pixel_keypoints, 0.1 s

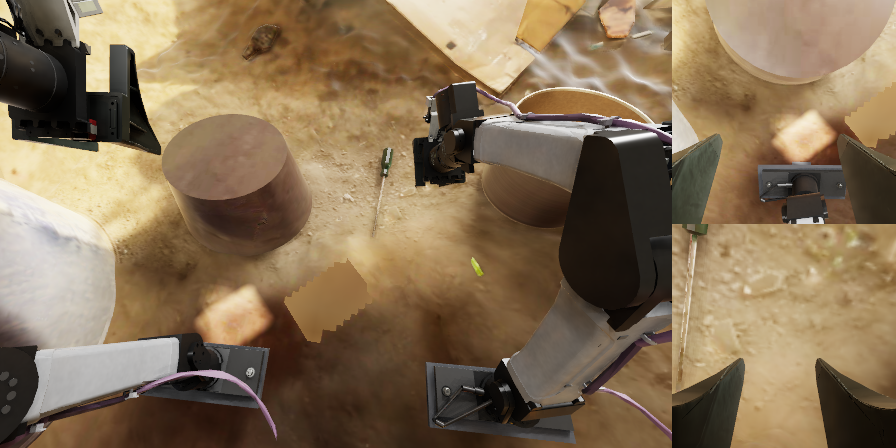R 220 -100 648, 2 -3 100, 100 -6 -2, 53. L -282 -108 359, 9 -7 99, 99 7 -8, 87. Camera 647, -7 -42 -90

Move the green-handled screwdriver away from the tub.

R598404522568416521602415514 L168330500
